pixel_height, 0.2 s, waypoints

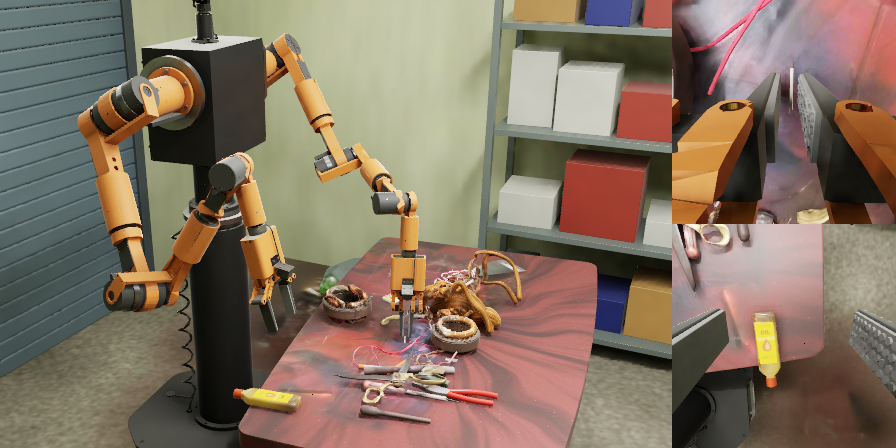R -107 713 1381, 23 97 -10, -39 0 -92, 73. L 175 910 1718, -1 99 -15, -100 0 9, 12. Camera 939, 0 34 94, 100 0 0

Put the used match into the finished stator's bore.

L406331027500500500501
